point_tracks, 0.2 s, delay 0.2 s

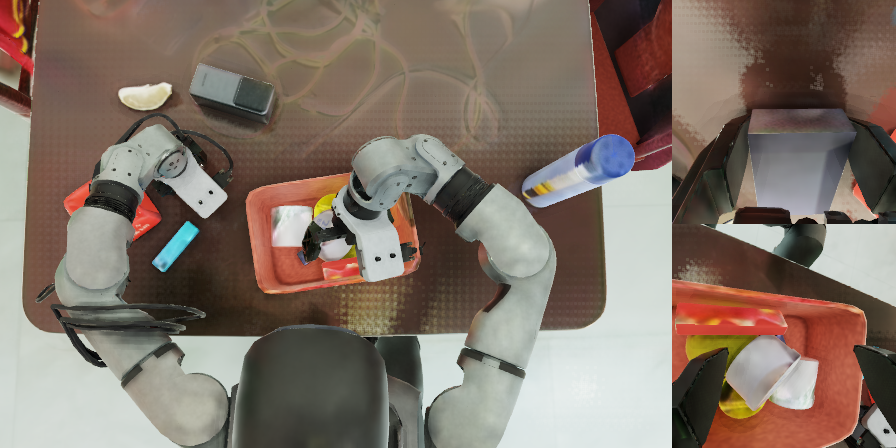R 3 35 705, -27 56 78, -90 15 -42, 82. L -241 -78 849, -6 11 99, -71 70 -12, 56. Camera 849, 1 -12 -99
0: (366.6, 196.0, 0.611)
1: (371.1, 243.8, 0.726)
2: (303.0, 256.6, 0.683)
10: (167.5, 158.4, 0.730)
11: (168.6, 192.2, 0.844)
12: (203.8, 159.8, 0.854)

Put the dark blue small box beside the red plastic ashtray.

0: (308.4, 205.9, 0.601)
1: (352.7, 208.5, 0.720)
2: (297.7, 259.1, 0.711)
10: (167.3, 158.8, 0.732)
11: (168.7, 191.8, 0.846)
12: (200.6, 162.4, 0.856)
